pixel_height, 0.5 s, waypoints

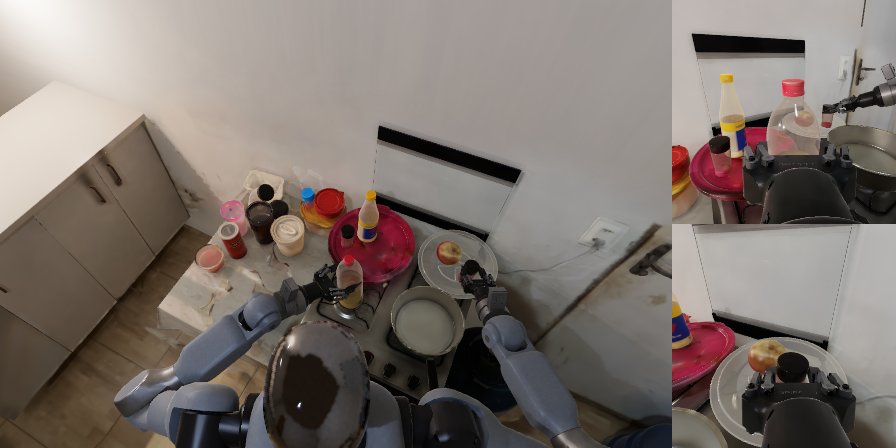R 398 1153 627, 0 43 90, 100 0 0, 46. L 26 1077 568, 81 27 53, 55 0 -84, 72. Camera 1422, -2 82 57, 100 2 0

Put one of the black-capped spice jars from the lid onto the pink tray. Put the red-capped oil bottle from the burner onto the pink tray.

R470268265499500500454 L353274345500499500456
